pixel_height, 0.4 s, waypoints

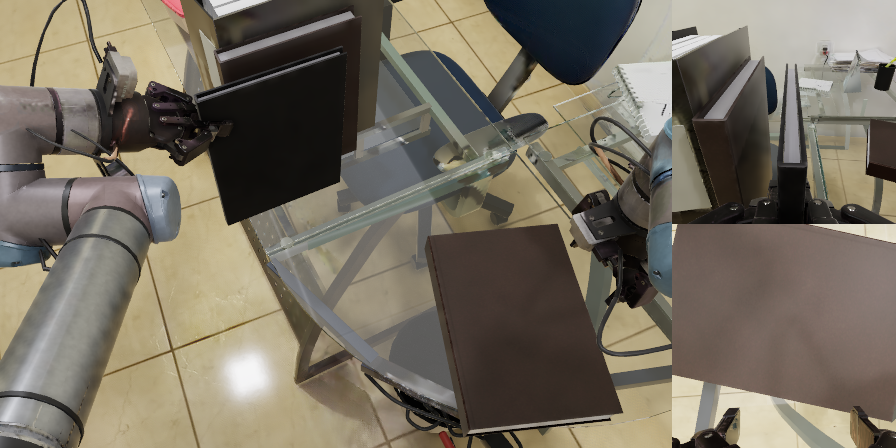R 358 746 372, 0 100 0, -30 0 95, 87. L -163 621 537, 76 50 42, 47 3 -88, 18. Camera 871, -1 86 52, 100 1 0

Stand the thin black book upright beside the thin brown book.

R595272124500500500501 L217118247494500497482
